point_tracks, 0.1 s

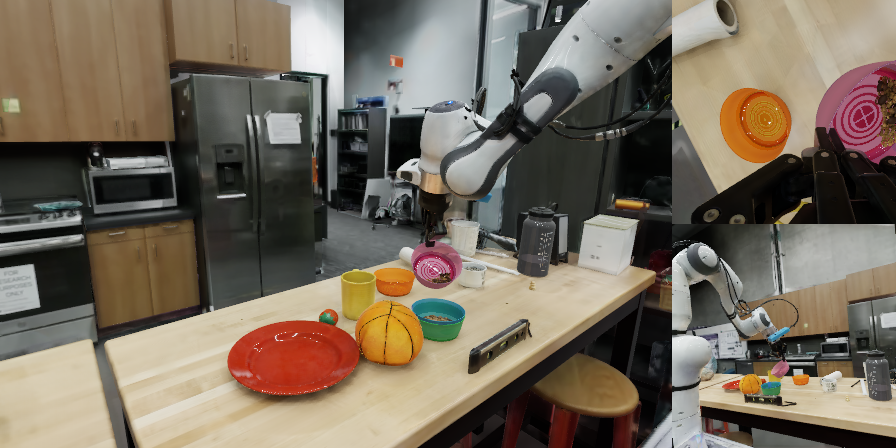R 229 44 962, 6 79 61, 11 60 -79, 2. Camera 459, 0 -97 -24
0: (434.7, 201.1, 0.889)
1: (428.6, 239.0, 0.971)
2: (431.3, 244.8, 0.954)

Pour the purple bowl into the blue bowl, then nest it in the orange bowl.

0: (432.6, 196.4, 0.894)
1: (426.6, 233.6, 0.978)
2: (429.1, 238.9, 0.963)
